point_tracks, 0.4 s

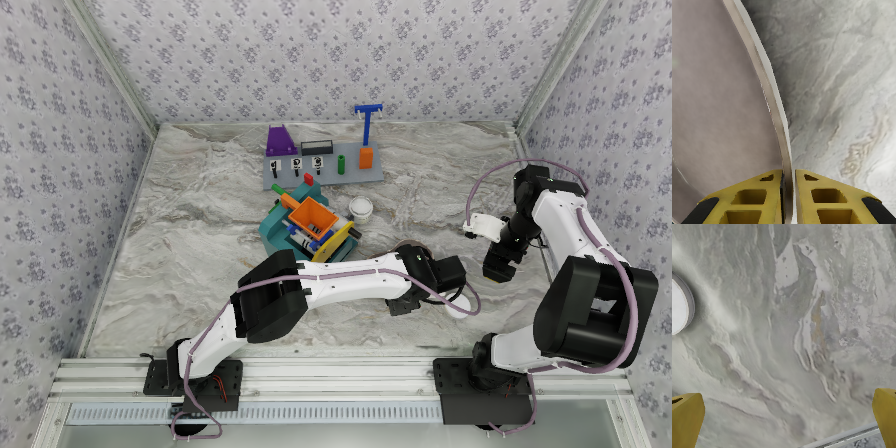R 365 74 826, 1 50 86, 47 -76 44, 85. L 134 154 846, -1 22 98, 19 96 -21, 4. Camera 855, -1 -50 -86
0: (520.3, 230.7, 0.722)
1: (491.1, 275.9, 0.803)
2: (504.1, 238.3, 0.849)
10: (404.1, 288.3, 0.729)
11: (395.0, 296.1, 0.843)
12: (392.7, 285.7, 0.848)

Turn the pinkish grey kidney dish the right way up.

0: (520.3, 230.7, 0.722)
1: (491.2, 275.6, 0.803)
2: (504.0, 238.6, 0.849)
10: (403.2, 288.8, 0.728)
11: (393.7, 295.8, 0.842)
12: (391.7, 287.2, 0.847)
